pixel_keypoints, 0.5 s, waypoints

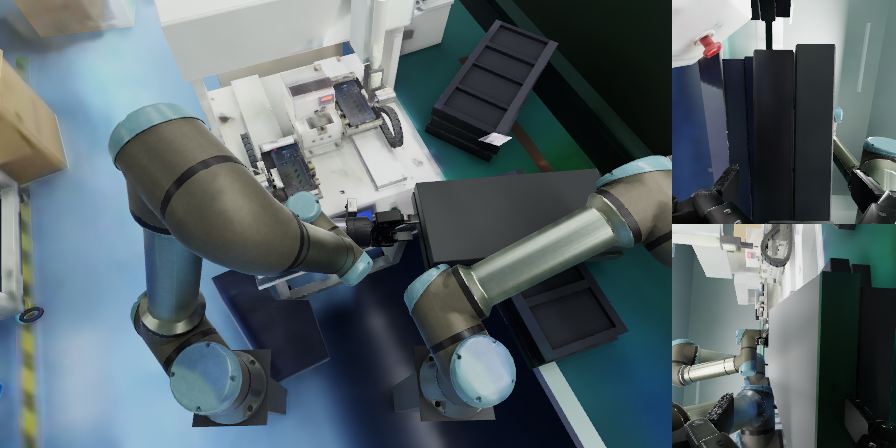R 674 -58 931, -98 16 9, 16 44 89, 88. L 195 9 957, 100 -8 5, 1 -46 -89, 88. Camera 958, 0 -46 -89

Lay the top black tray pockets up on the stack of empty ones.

R821448484777444482756480490 L531510496583492505576516488
